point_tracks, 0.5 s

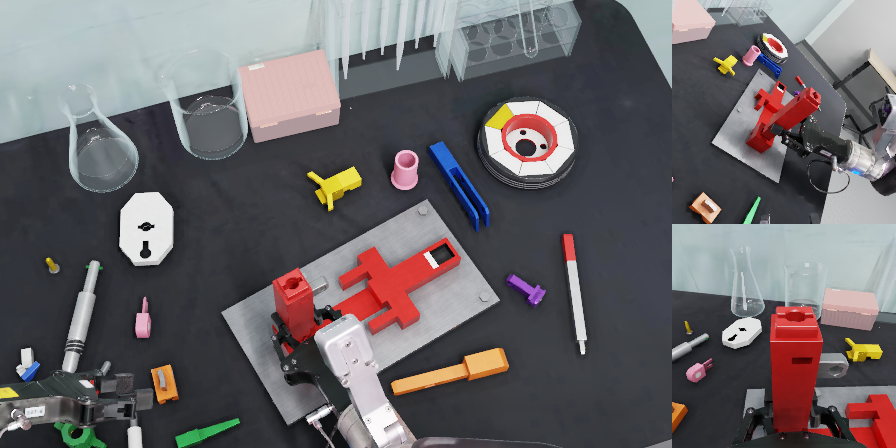R -42 102 1057, -50 -63 60, 86 -46 23, 30. L -202 162 951, 81 0 59, 58 20 -79, 38. Camera 1089, 0 -44 -90
0: (353.5, 400.9, 0.985)
1: (276.5, 330.0, 1.052)
2: (316.8, 307.4, 1.063)
10: (1.4, 405.8, 0.880)
11: (139.5, 402.2, 0.928)
12: (114.8, 382.0, 0.974)

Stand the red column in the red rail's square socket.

0: (353.8, 405.4, 0.997)
1: (289.4, 328.4, 1.067)
2: (305.4, 319.4, 1.071)
10: (1.2, 406.4, 0.880)
11: (139.1, 402.4, 0.928)
12: (114.6, 382.4, 0.974)
